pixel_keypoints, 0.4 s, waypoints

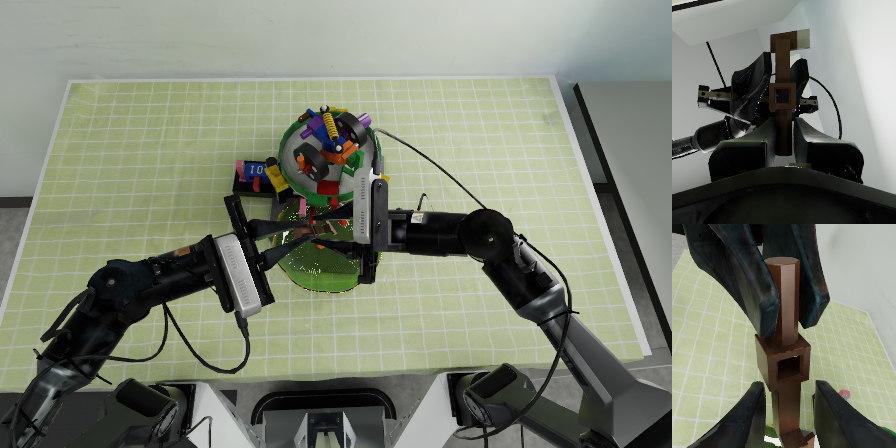R -21 8 574, -90 -2 43, 2 -100 -1, 25. L -46 12 524, 91 -30 28, -34 -94 8, 13. Camera 868, 3 -41 -91

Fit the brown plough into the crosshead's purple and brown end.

R612520434523535452527481455 L375555501463500502468521503
